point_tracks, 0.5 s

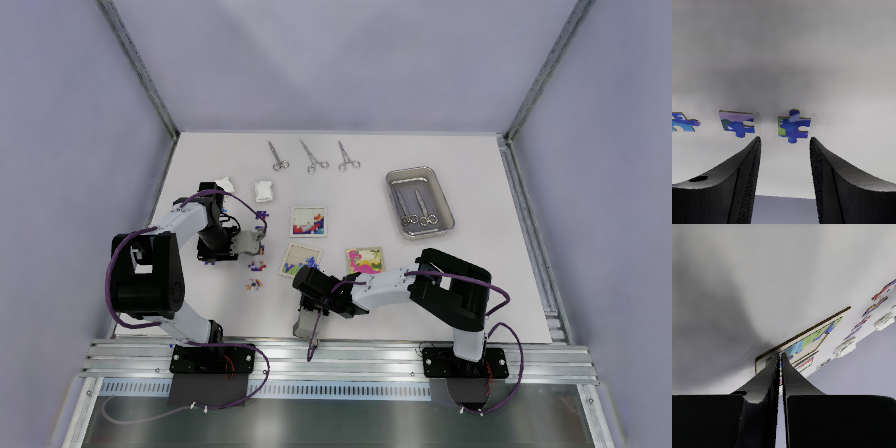R -76 153 992, -48 11 87, -84 -33 -42, 0. L -340 82 1016, 0 46 89, -1 89 -46, 37. Camera 942, 0 -52 -86
0: (328.3, 281.7, 0.888)
1: (311.1, 281.3, 0.996)
2: (304.6, 279.3, 0.988)
10: (199.3, 234.6, 0.909)
11: (212.0, 263.0, 1.003)
12: (215.3, 244.0, 1.029)

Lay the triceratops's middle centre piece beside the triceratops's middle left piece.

0: (328.6, 281.5, 0.889)
1: (311.8, 282.2, 0.998)
2: (305.4, 280.3, 0.990)
10: (217.4, 235.1, 0.877)
11: (231.2, 260.5, 0.978)
12: (232.4, 240.5, 0.999)
